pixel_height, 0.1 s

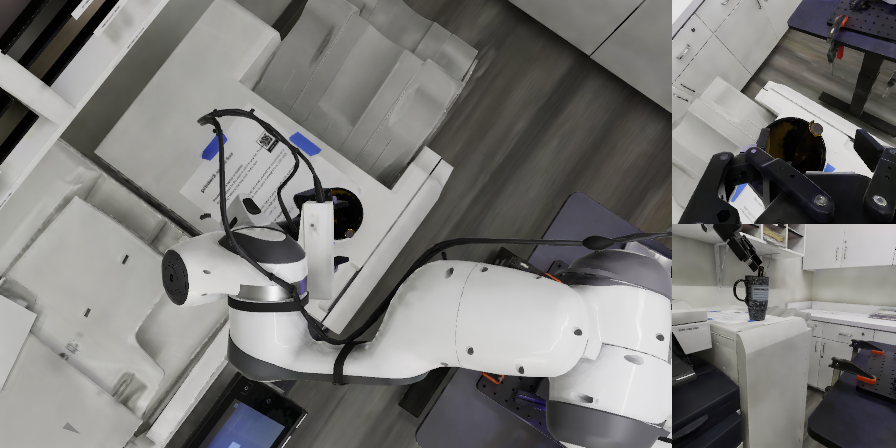R 16 1083 119, 62 74 25, 2 30 -95, 86. Camera 1268, 0 99 12, 100 0 0

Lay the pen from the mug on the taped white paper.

R348233183499501502459
